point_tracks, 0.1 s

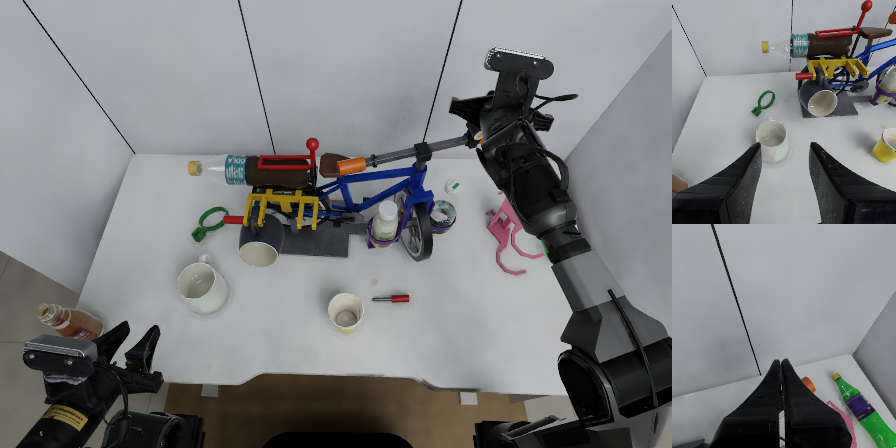R 261 -203 626, 25 -55 80, 96 23 -14, 0. L -288 159 555, 14 -51 85, 99 11 -9, 40. Camera 850, -1 -49 -87
0: (503.4, 124.4, 0.530)
1: (489.5, 98.4, 0.627)
2: (502.0, 100.7, 0.624)
10: (78.6, 410.0, 0.453)
11: (156.8, 336.4, 0.552)
12: (117.8, 330.7, 0.558)

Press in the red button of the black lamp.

0: (495.3, 128.1, 0.541)
1: (481.9, 101.2, 0.638)
2: (494.3, 103.1, 0.636)
10: (78.6, 410.3, 0.453)
11: (156.7, 336.6, 0.552)
12: (117.9, 330.8, 0.558)
